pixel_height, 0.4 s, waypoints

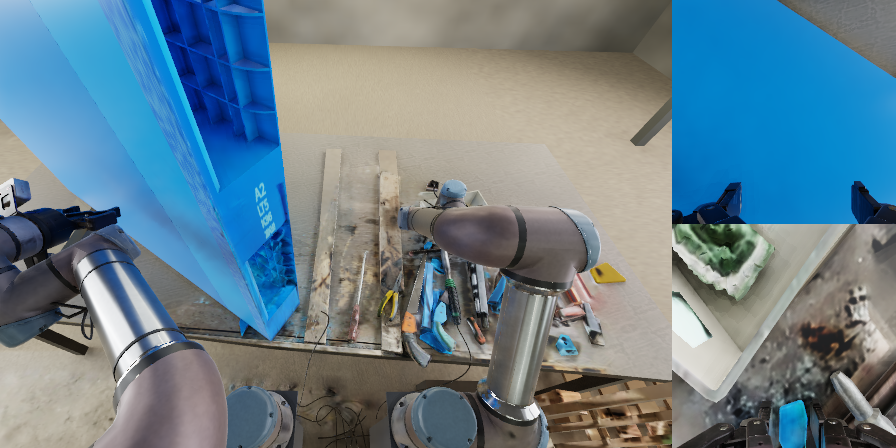R 401 979 684, 0 100 0, 76 0 -65, 34. L -542 526 449, 2 56 83, -100 0 3, 87. Camera 990, 2 78 62, 100 -2 0

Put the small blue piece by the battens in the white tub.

R430243012500500500466
